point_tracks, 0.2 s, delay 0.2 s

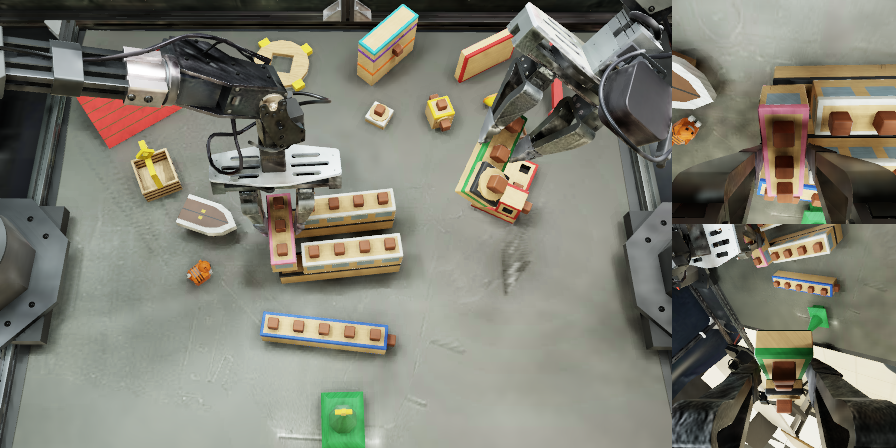R 155 -76 608, -59 60 54, 81 46 37, 31. L -70 3 827, 1 61 79, 100 -8 5, 31. Camera 839, 0 -38 -92
0: (608.2, 46.9, 0.542)
1: (482.9, 128.7, 0.598)
2: (522.1, 156.6, 0.617)
10: (271.9, 161.3, 0.732)
11: (300.6, 224.8, 0.828)
12: (260.4, 228.1, 0.826)

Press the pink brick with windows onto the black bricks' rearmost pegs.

0: (608.0, 46.9, 0.542)
1: (495.1, 137.5, 0.604)
2: (510.4, 148.4, 0.611)
10: (276.0, 161.6, 0.730)
11: (293.2, 226.0, 0.825)
12: (277.3, 227.4, 0.824)
